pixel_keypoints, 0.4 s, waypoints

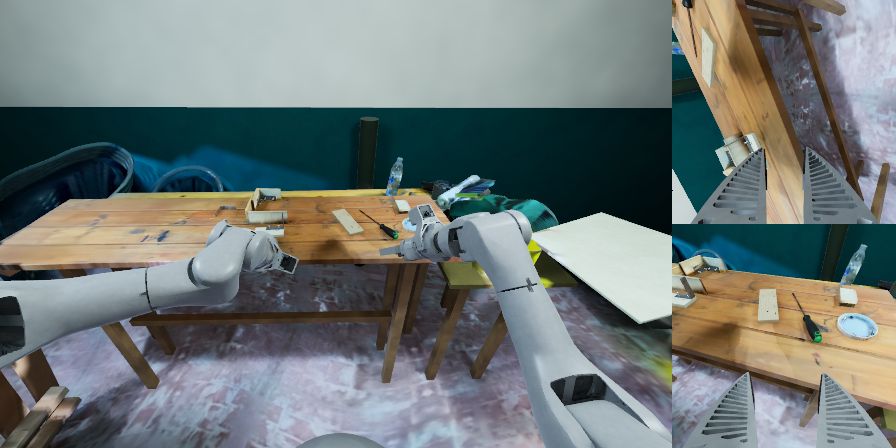R 186 76 828, -22 16 96, 95 -17 25, 89. L -193 96 800, -8 17 98, -34 92 -19, 49. Base. Camera 597, 1 -83 -55

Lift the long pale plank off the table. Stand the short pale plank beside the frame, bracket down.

R570521524534534513567522523 L433532507430550505449523507 B500500500
